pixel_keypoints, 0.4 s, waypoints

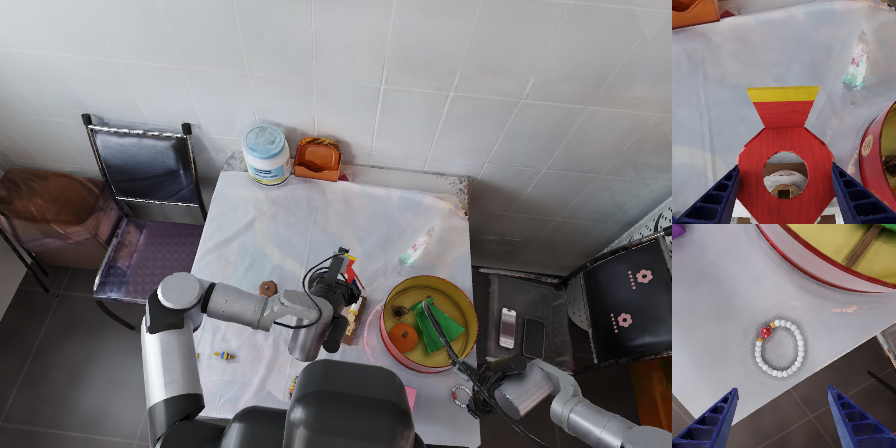R 368 453 1115, -15 39 91, 64 -66 39, 67. L 15 139 1116, 25 -30 92, 93 32 -15, 66. Camera 1264, 2 -49 -87

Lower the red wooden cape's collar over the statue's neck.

R660753500628776499647732501 L493616499513590502497582497
